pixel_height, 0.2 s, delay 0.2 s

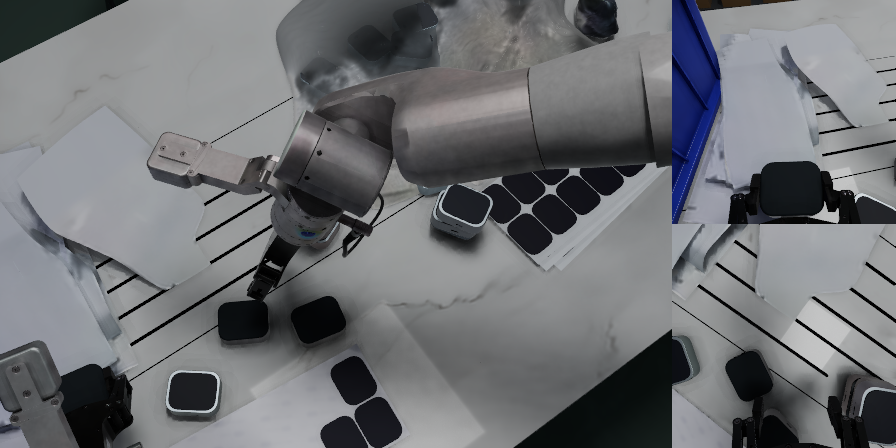R -73 780 338, -29 95 9, 34 1 94, 61. L -256 770 186, -34 60 72, 90 0 43, 58. Camera 864, 0 90 44, 100 0 0

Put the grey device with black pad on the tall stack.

R237314074502486502501 L079396094500500500459
